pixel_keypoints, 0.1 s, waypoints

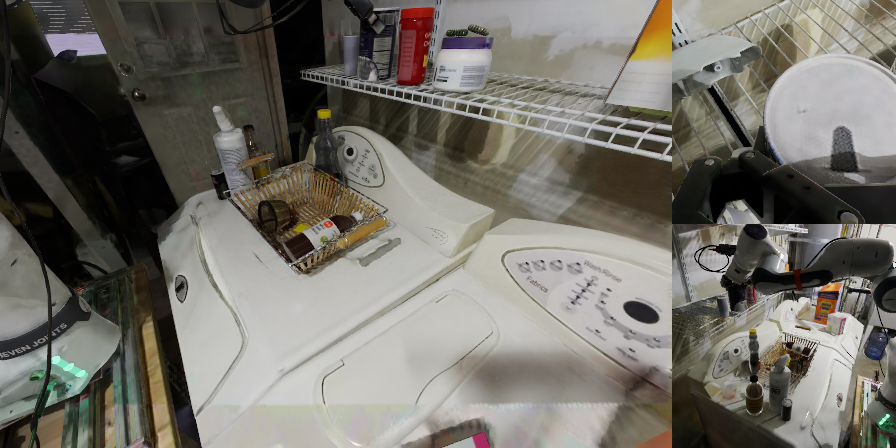R 99 -445 628, 74 52 43, 2 62 -78, 85. Camera 437, -4 -80 -60

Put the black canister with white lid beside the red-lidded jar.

R505145502540209505545215499
